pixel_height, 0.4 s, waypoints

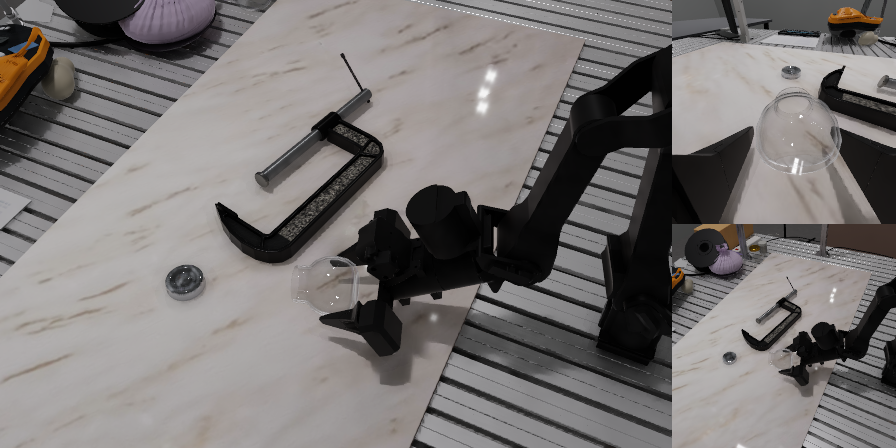R -28 702 517, -89 45 13, 14 0 99, 85. Camera 737, -3 74 67, 100 4 0

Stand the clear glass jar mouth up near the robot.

R335286041492500446501
